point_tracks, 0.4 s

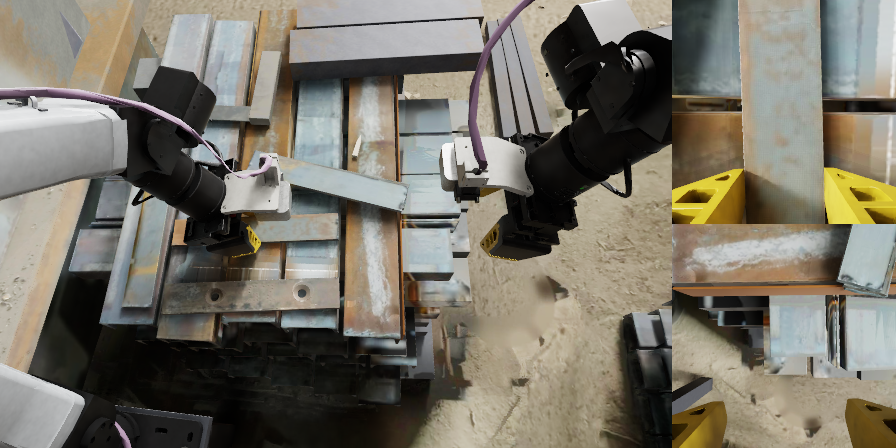R 170 -10 494, -36 40 84, 2 -90 43, 61. L -113 4 598, 46 39 80, 1 90 -44, 39. Camera 554, -5 -41 -91
0: (575.2, 159.9, 0.392)
1: (492.5, 248.8, 0.476)
2: (483.0, 184.3, 0.511)
10: (189.0, 187.2, 0.502)
11: (251.4, 247.1, 0.586)
12: (254.7, 208.0, 0.611)

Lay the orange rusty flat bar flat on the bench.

0: (575.2, 159.8, 0.392)
1: (492.6, 249.4, 0.476)
2: (482.9, 183.8, 0.511)
10: (185.0, 181.4, 0.491)
11: (248.6, 248.1, 0.572)
12: (253.0, 199.1, 0.603)
